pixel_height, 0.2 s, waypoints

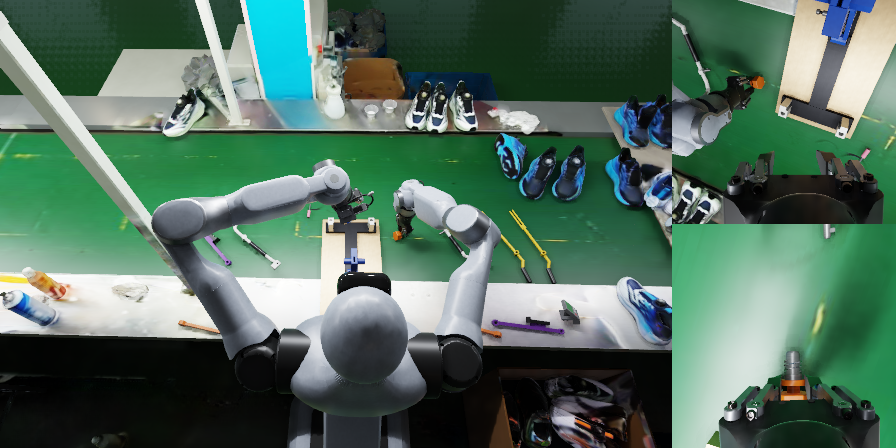R 258 1337 803, 3 100 3, 31 2 -95, 26. L 39 980 701, 20 88 42, -92 31 -22, 48. Camera 1330, -1 84 54, 100 1 0

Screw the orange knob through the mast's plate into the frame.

R402234003500500500474 L351205351500500500499
